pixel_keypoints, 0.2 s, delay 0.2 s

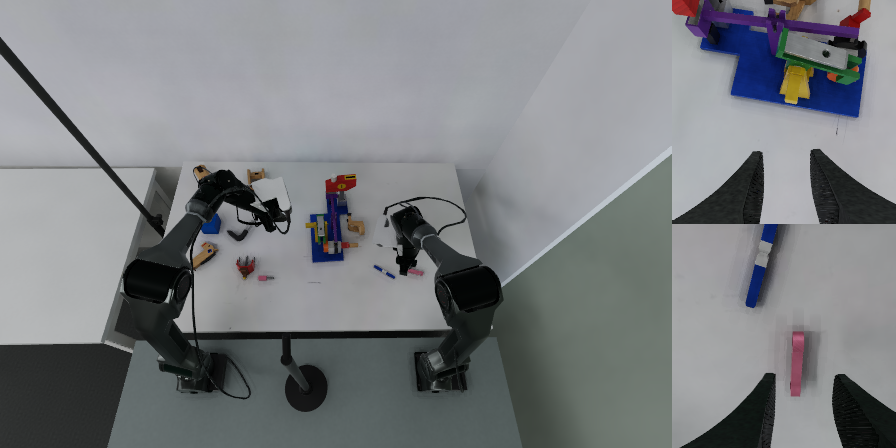R 208 106 992, 18 53 83, 27 -84 48, 35. L -150 -27 944, 48 26 83, 30 85 -44, 30. Camera 980, 1 -50 -87

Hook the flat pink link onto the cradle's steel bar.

R572533531570573530572552525 L415464500448499498443472502
